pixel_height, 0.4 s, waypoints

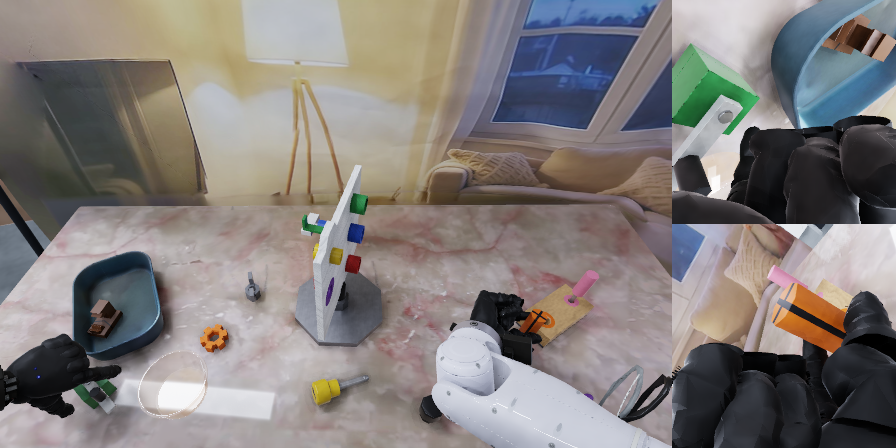R 361 613 344, 90 43 -10, -12 2 -99, 20, tips -10 -133 178, -12 -169 181, -18 -134 104, -4 -136 98, 14 -135 95. L -450 668 267, 9 99 -6, 60 -1 80, 64, tips -16 110 201, -8 194 190, 1 131 108, 14 131 99, 30 132 94. Camera 720, 0 71 71, 100 0 0

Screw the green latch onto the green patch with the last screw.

R529327107500500500481t499500500i500500500 L092384033500500500502t500500500i500500500
